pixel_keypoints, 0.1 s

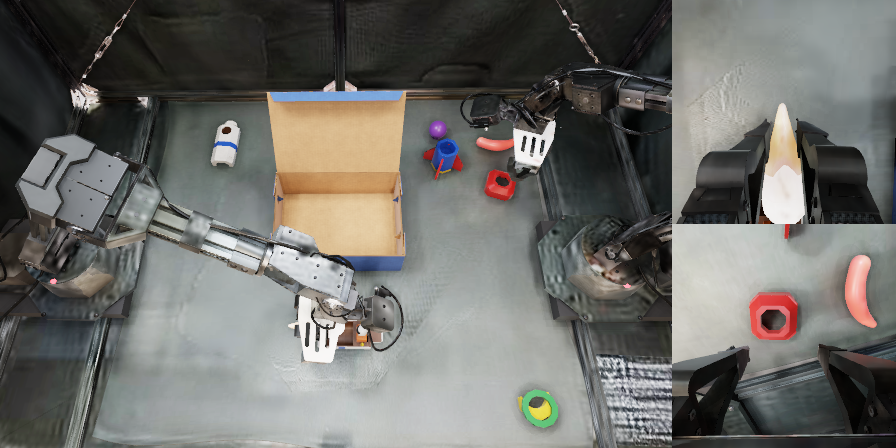R 351 -118 878, 3 43 90, 33 -85 40, 60. L -56 171 775, -23 42 88, 2 -90 44, 18. Camera 828, -2 -43 -90

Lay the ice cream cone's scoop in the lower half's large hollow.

R705349500678436499685382501 L485626491473644489472665496
